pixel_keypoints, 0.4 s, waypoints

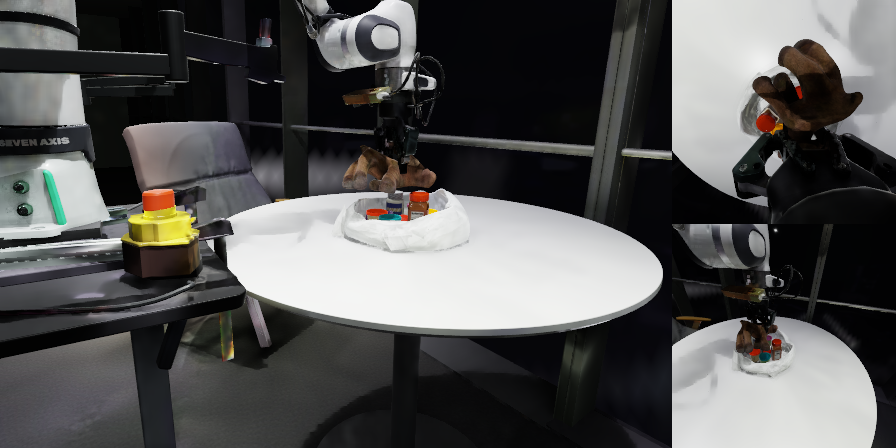R 136 -128 1017, 3 97 25, -48 -21 85, 47. Camera 296, 0 -97 -26

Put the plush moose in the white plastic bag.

R566337515566417531560414500
